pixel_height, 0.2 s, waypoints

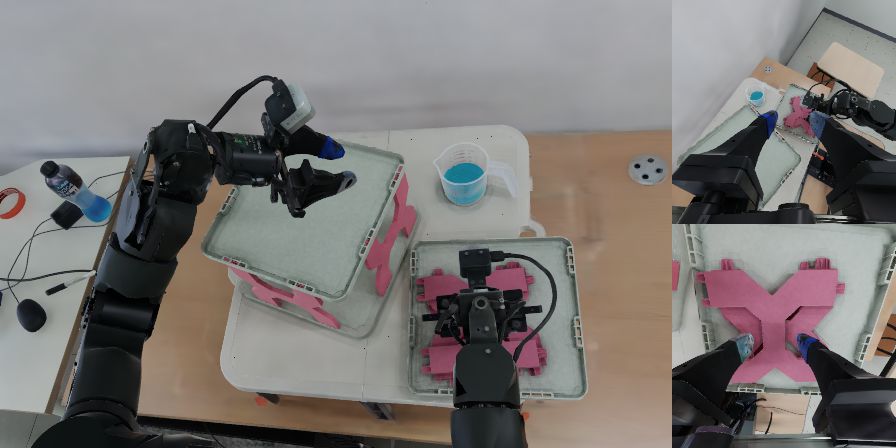R 12 919 324, 0 94 35, 100 0 0, 54. L -130 589 407, 79 58 20, 32 -10 -94, 42. Camera 993, -20 86 48, 97 23 0

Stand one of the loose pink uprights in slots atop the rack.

R479318057500499500496 L345166403500500500500
